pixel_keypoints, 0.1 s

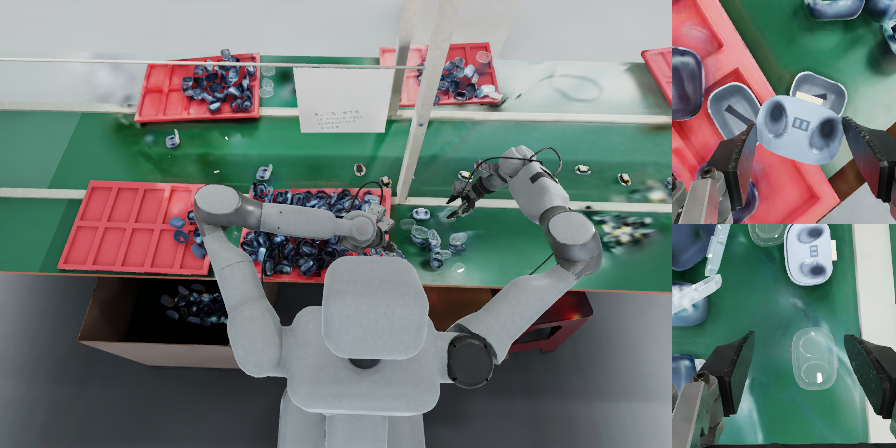R 397 -50 1352, -41 42 81, 10 -86 50, 61. L 164 81 1258, 35 26 90, 81 41 -43, 55. Camera 1247, 0 -47 -88

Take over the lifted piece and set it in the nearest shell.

R635454504614492508612466503 L544528502559545507542533500
